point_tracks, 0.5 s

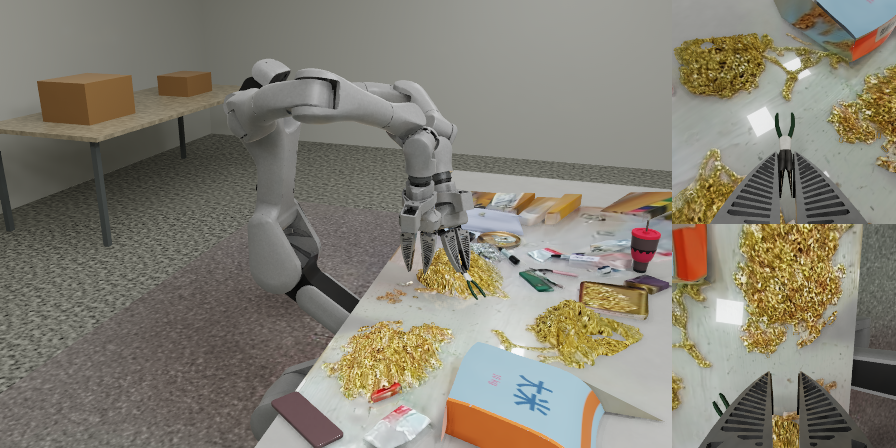R 213 111 1649, 4 88 46, -92 -15 36, 34. L 353 119 1780, 21 98 -6, -88 17 -44, 17. Base. Camera 849, 0 -94 -34
0: (418.8, 225.9, 1.593)
1: (427.8, 268.4, 1.639)
2: (407.9, 264.8, 1.658)
10: (452.3, 224.7, 1.786)
11: (456.5, 267.7, 1.772)
12: (467.1, 265.1, 1.788)
base: (0.000, 0.000, 0.000)

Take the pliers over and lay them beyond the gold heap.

0: (413.4, 233.5, 1.539)
1: (422.1, 279.3, 1.576)
2: (402.0, 274.3, 1.601)
10: (461.1, 238.1, 1.787)
11: (478.6, 276.6, 1.796)
12: (481.7, 271.5, 1.819)
